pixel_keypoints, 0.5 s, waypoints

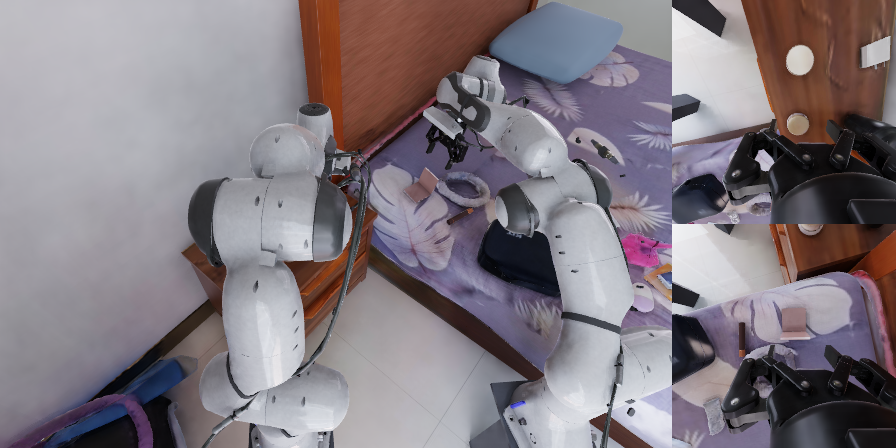R 336 -208 1326, -23 72 66, -54 -66 53, 89. L -49 -52 1179, 0 61 79, -57 -65 50, 89. Camera 1053, 0 -62 -79

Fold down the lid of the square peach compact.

R611387528605444532584414525 L482431500474457500494491500
